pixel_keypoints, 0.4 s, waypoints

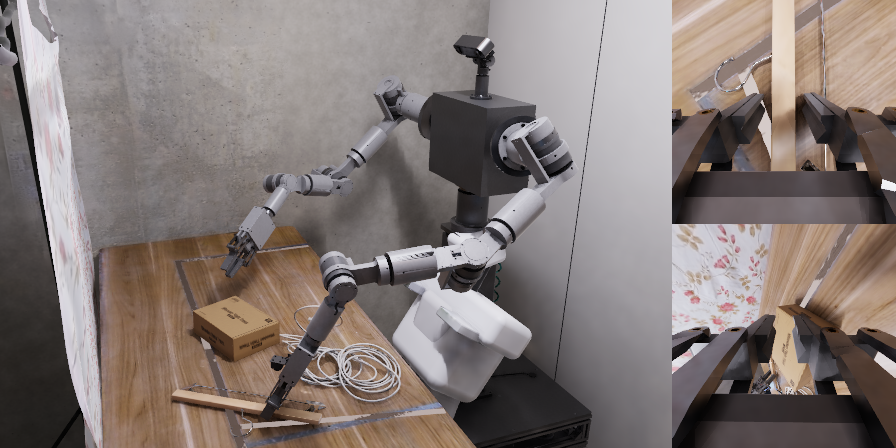R -309 130 1840, -47 75 -47, 30 63 71, 19. L -143 404 1419, -46 79 41, 26 -32 91, 44. Camera 891, 0 -94 -34

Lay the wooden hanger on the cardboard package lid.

R408504531382539527392560538 L458716503438764494432778513
